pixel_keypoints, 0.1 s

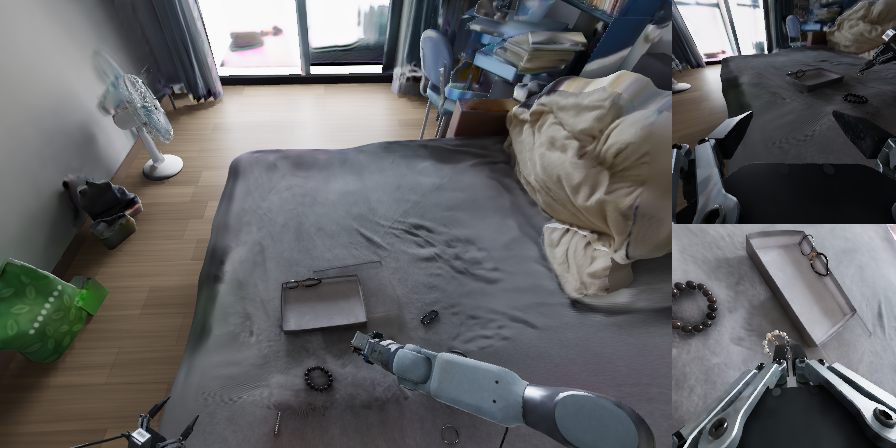R 74 380 1011, -38 12 92, 39 -88 27, 5. L -413 493 839, 42 -50 76, 90 31 -29, 101. Camera 1113, 0 -64 -76

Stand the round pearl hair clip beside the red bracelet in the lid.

R535673523517661522519654518
